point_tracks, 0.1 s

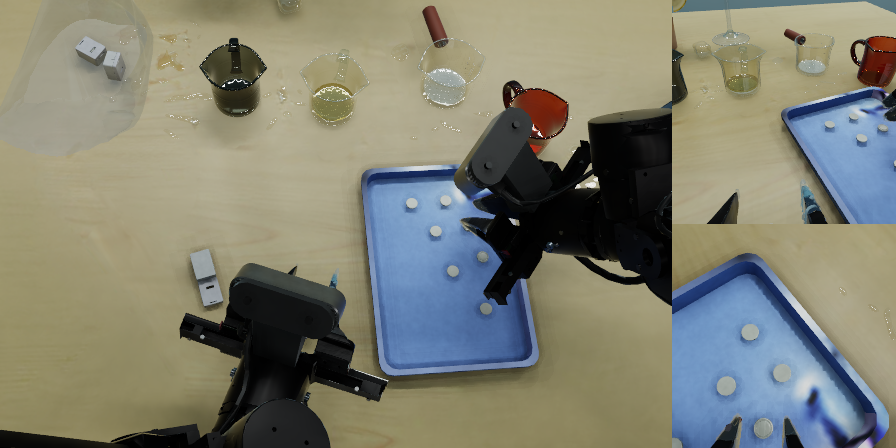R 134 -8 744, -59 -7 80, 57 -74 35, 20. L -21 51 675, 30 -73 61, 95 30 -10, 32. Camera 711, 4 -40 -92
0: (586.2, 224.5, 0.648)
1: (467.6, 231.4, 0.737)
2: (488.8, 200.2, 0.751)
10: (262.0, 406.8, 0.602)
11: (340.4, 293.3, 0.673)
12: (283.0, 274.7, 0.678)

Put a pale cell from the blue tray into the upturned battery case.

0: (586.2, 224.4, 0.648)
1: (467.4, 231.5, 0.737)
2: (488.8, 200.0, 0.751)
10: (263.5, 389.0, 0.587)
11: (337.5, 294.6, 0.678)
12: (280.2, 275.5, 0.682)
